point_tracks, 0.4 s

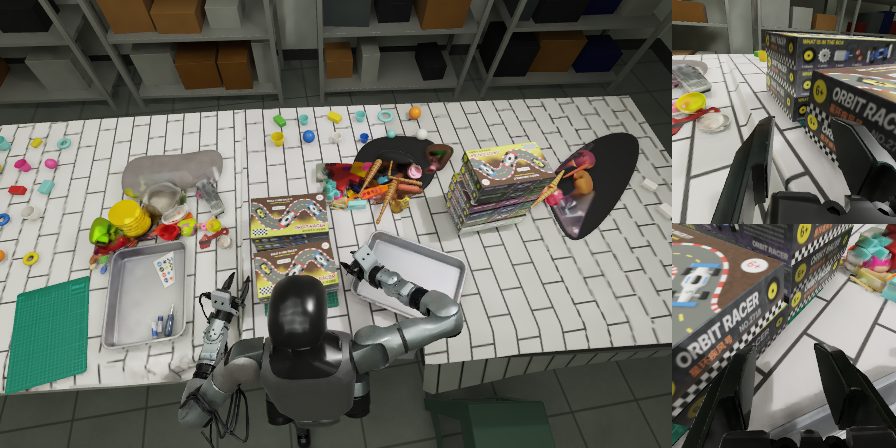R 38 105 1090, -67 -34 66, 68 -63 38, 40. L -279 157 1054, 28 -85 46, 96 23 -15, 40. Camera 1065, 1 -49 -87
0: (378.1, 275.8, 1.011)
1: (341.7, 265.4, 1.079)
2: (355.0, 252.2, 1.102)
10: (223.4, 317.2, 0.999)
11: (250.1, 280.3, 1.050)
12: (231.2, 275.1, 1.059)

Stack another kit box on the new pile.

0: (377.8, 276.1, 1.010)
1: (341.0, 265.7, 1.077)
2: (354.6, 252.2, 1.100)
10: (224.4, 318.1, 1.000)
11: (251.6, 281.5, 1.050)
12: (232.6, 275.8, 1.059)
